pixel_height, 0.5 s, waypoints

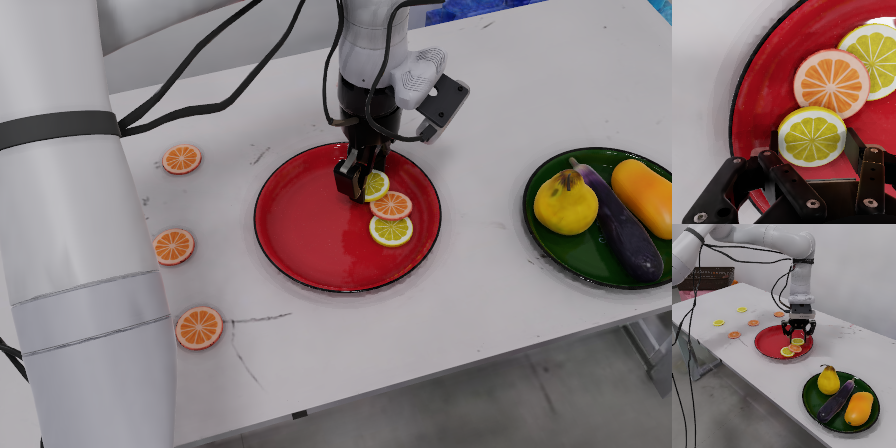R 14 685 557, -3 100 1, -50 -1 -86, 57. Camera 707, -3 81 58, 100 4 0

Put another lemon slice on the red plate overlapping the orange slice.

R367177032501500500515
